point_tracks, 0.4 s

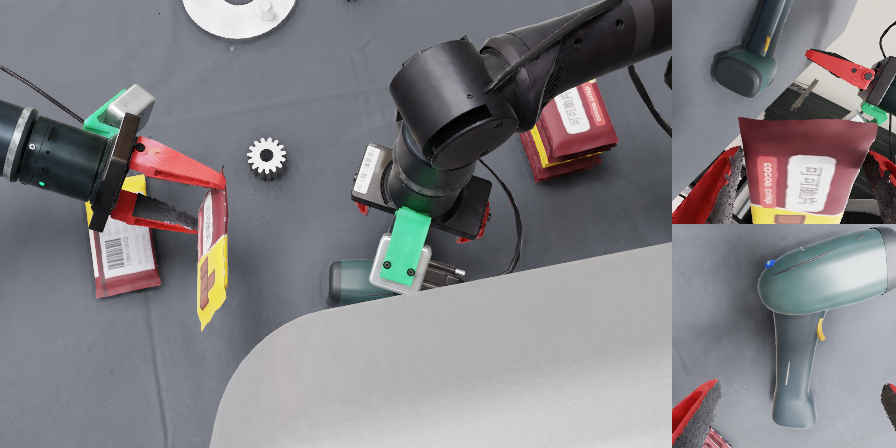R 74 -8 700, -3 31 95, -95 -29 7, 85. L -119 -17 652, 91 29 30, 41 -51 -75, 66. Camera 785, 0 -28 -96
0: (434.8, 165.9, 0.586)
1: (469.8, 231.8, 0.696)
2: (361.5, 199.1, 0.703)
10: (57.2, 160.8, 0.615)
11: (212.8, 177.0, 0.619)
12: (185.5, 229.3, 0.684)

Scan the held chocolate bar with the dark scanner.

0: (424.9, 172.5, 0.586)
1: (462.0, 240.4, 0.695)
2: (353.0, 205.8, 0.703)
10: (56.0, 162.4, 0.614)
11: (204.9, 191.3, 0.633)
12: (191.0, 218.8, 0.667)
